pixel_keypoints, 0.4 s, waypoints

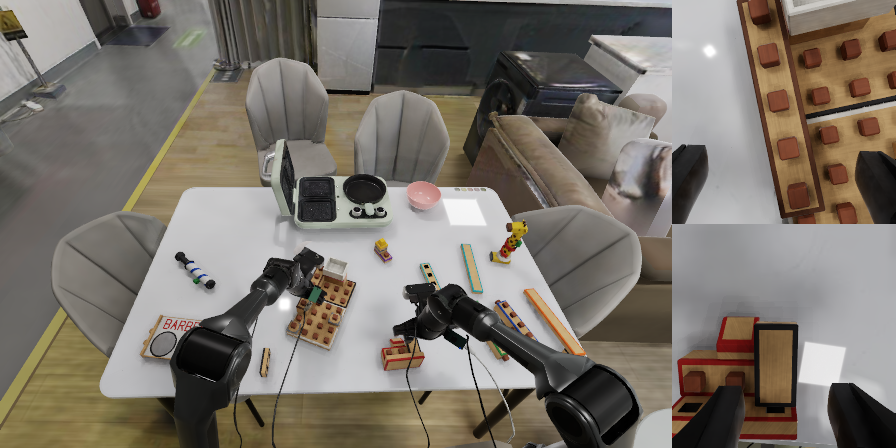R 208 278 815, -5 58 81, 99 -7 11, 43. L -86 181 911, 14 36 92, 82 49 -31, 78. Camera 875, 2 -69 -73

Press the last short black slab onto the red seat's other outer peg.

R643679353596664393624653404 L445616449460670425445617455
